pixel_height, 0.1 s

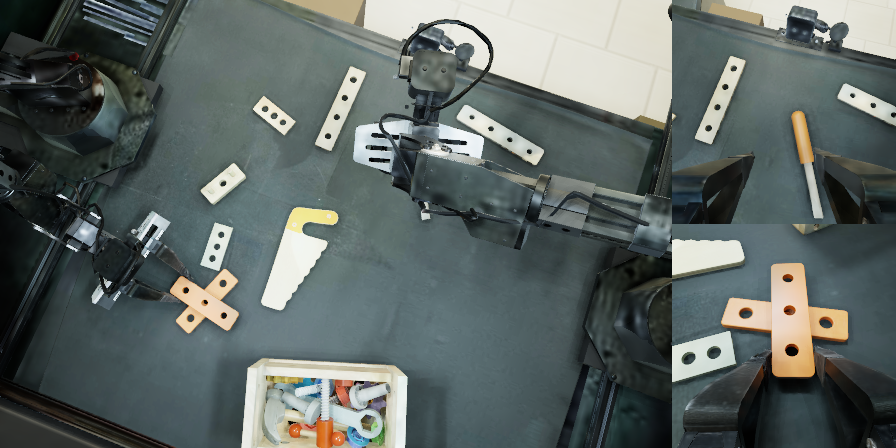R -243 764 43, 72 52 -45, -53 0 -85, 30. L 99 653 236, 5 86 50, 100 -1 -9, 49. Camera 779, 0 98 18, 100 0 0

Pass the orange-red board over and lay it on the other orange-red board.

R181285014501499500488 L409141126500500500501
